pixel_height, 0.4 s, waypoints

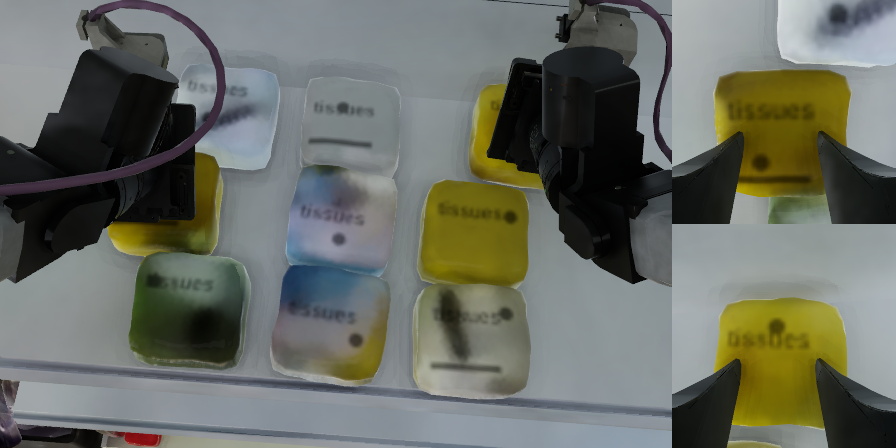R 229 628 386, 9 53 84, 99 4 -13, 55. L -151 630 307, 5 78 63, 100 -4 -4, 55. Camera 705, 4 92 39, 100 -4 0

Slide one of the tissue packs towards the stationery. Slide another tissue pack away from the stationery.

R590149054489498496501 L080203054490501506501
